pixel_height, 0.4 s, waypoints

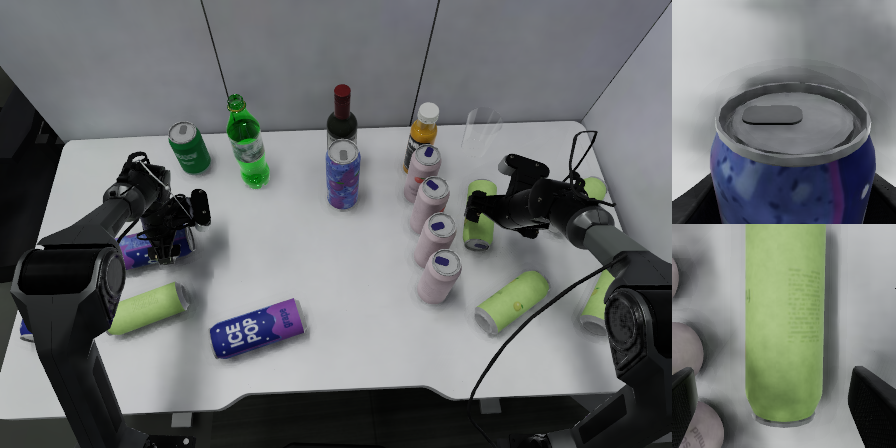R 287 777 418, -12 92 38, 95 22 -22, 80. L -338 839 392, -17 98 -5, 25 -1 -97, 66. Camera 870, 0 89 46, 100 0 0

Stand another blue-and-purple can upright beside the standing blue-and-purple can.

R491217093500500500501 L160235073505497500484
